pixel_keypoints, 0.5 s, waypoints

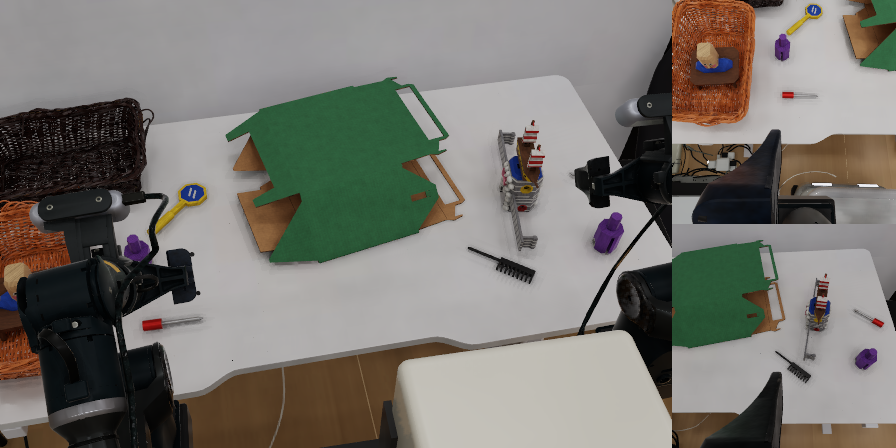R 342 -63 884, -20 -13 97, 97 -16 18, 90. L -231 64 806, -11 1 99, 98 -16 11, 100. Camera 989, 0 -64 -77

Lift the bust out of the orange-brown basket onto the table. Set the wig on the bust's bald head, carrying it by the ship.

R804368594720389589790380579 L246525561318554549219595538
